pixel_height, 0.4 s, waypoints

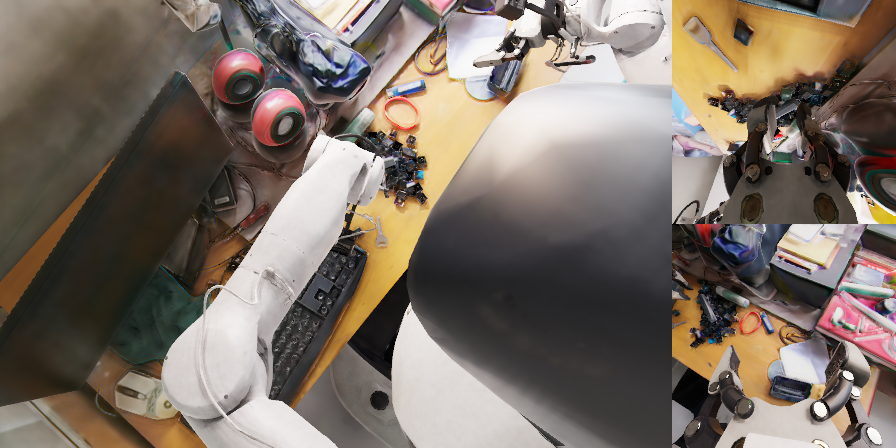R 245 841 468, -80 57 18, 21 -1 98, 120. L 24 950 222, 5 99 15, -94 0 33, 24. Camera 1008, 0 99 15, 100 0 0

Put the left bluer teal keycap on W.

L349189027493509503501
